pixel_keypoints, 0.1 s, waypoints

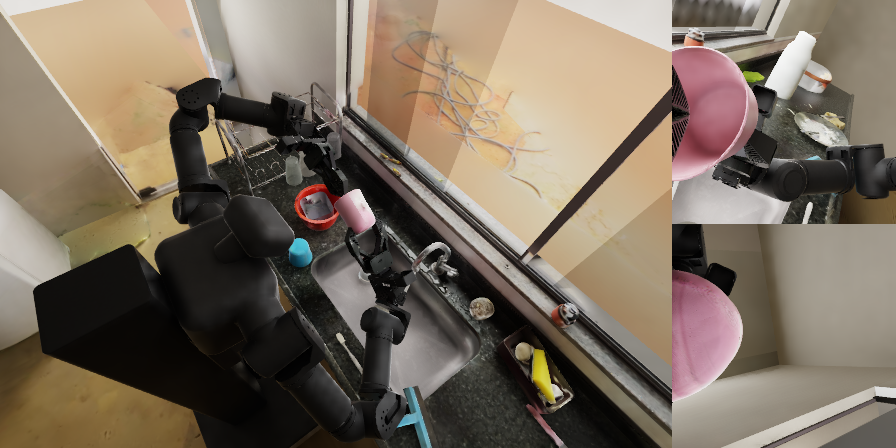R 67 -16 966, -38 -92 -13, 78 -39 48, 70. L 23 -87 973, 53 83 -18, -58 51 64, 0. Camera 1181, 0 -59 -81

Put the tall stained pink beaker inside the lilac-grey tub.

R538547500516497510529487490 L488410498507462499511457499
